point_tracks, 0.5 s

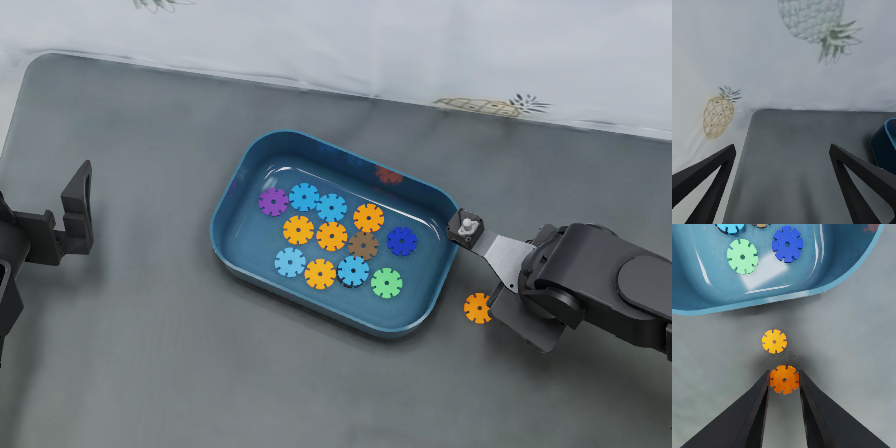R 176 75 1015, -15 21 97, 55 -79 26, 29. L -290 -55 991, 16 -75 65, 99 13 -8, 99. Camera 1030, 0 -33 -94
0: (560.2, 281.4, 0.899)
1: (502.9, 321.1, 1.009)
2: (528.4, 280.2, 1.021)
10: (-13.1, 262.8, 0.913)
11: (94.0, 174.2, 0.986)
12: (-26.0, 158.3, 0.996)

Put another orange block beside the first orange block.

0: (560.8, 294.6, 0.921)
1: (507.1, 334.2, 1.030)
2: (528.0, 296.6, 1.043)
10: (-13.0, 262.9, 0.914)
11: (94.0, 174.3, 0.986)
12: (-25.9, 158.2, 0.996)
